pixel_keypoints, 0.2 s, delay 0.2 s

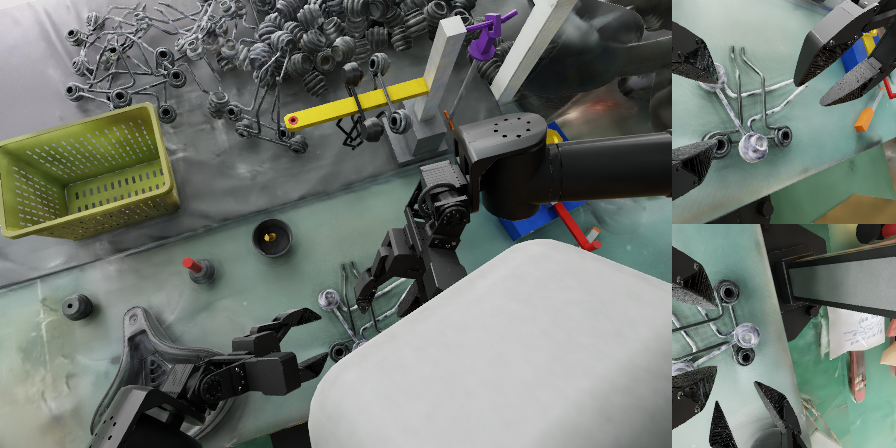R 76 146 746, -26 73 63, -96 -14 -24, 58. L -26 195 777, 66 -7 75, 19 98 -7, 56. Camera 894, 0 -29 -96

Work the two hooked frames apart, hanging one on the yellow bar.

R548575519559644516512647524 L428718530486729516476661532
